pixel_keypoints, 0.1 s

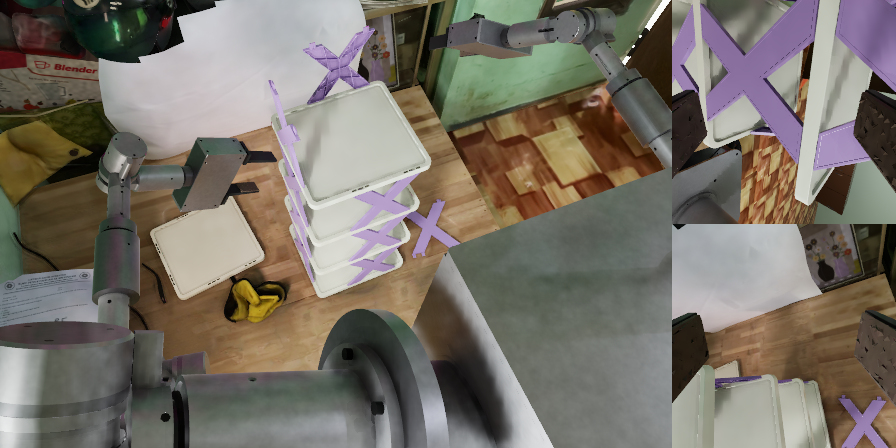R 246 -383 1121, -48 -18 86, 87 0 49, 78. L -154 -104 1050, 70 -11 71, 49 -65 -58, 78. Base. Camera 1408, 0 -47 -88

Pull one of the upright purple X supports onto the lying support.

R633242487573241476603269487 L373427500 B500500500
